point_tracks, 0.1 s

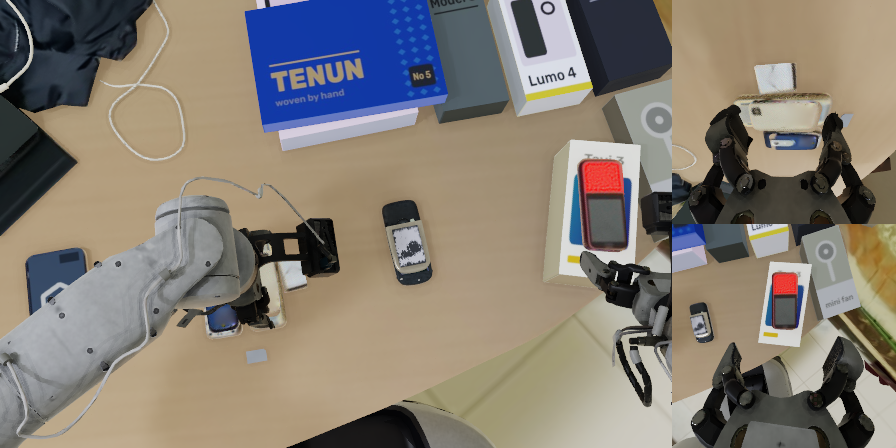R 344 36 767, 1 -47 88, 100 1 -1, 119. L -102 80 896, 15 21 97, 16 96 -23, 100. Camera 910, 0 -24 -97
0: (683.9, 317.3, 0.661)
1: (575.8, 255.1, 0.767)
2: (697.5, 256.0, 0.767)
10: (233.0, 271.1, 0.780)
11: (266.3, 328.0, 0.882)
12: (254.0, 240.3, 0.909)

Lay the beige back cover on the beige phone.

0: (683.8, 317.1, 0.661)
1: (575.3, 254.8, 0.767)
2: (698.1, 255.8, 0.766)
10: (228.2, 267.0, 0.752)
11: (263.0, 326.7, 0.854)
12: (250.2, 235.7, 0.882)
